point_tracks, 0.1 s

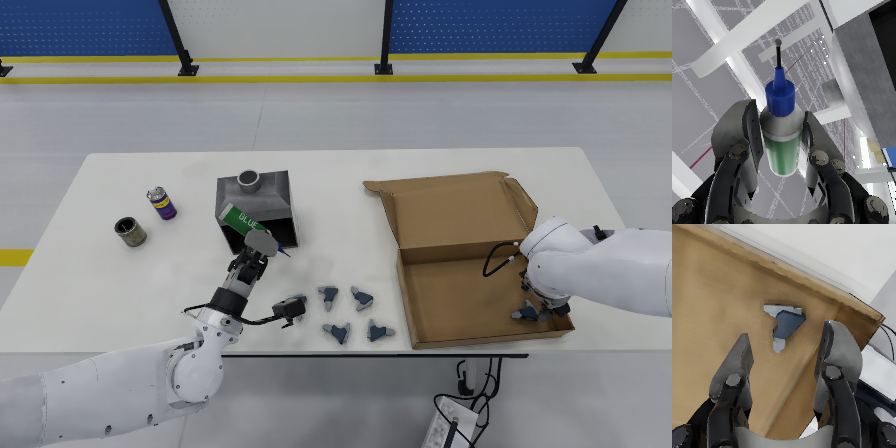R 413 156 748, 31 43 85, 50 69 -53, 55. L -136 26 677, 36 -84 40, -46 22 86, 34. Camera 774, -2 -58 -81
0: (549.8, 283.5, 0.647)
1: (525.0, 286.5, 0.768)
2: (554.0, 315.9, 0.729)
10: (230.9, 298.6, 0.628)
11: (257.7, 240.9, 0.700)
12: (266.3, 235.5, 0.654)

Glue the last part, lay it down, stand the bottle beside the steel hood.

0: (546.8, 285.3, 0.655)
1: (523.7, 287.5, 0.777)
2: (551.5, 318.0, 0.736)
10: (231.0, 298.6, 0.628)
11: (260.4, 239.3, 0.686)
12: (263.6, 237.3, 0.668)
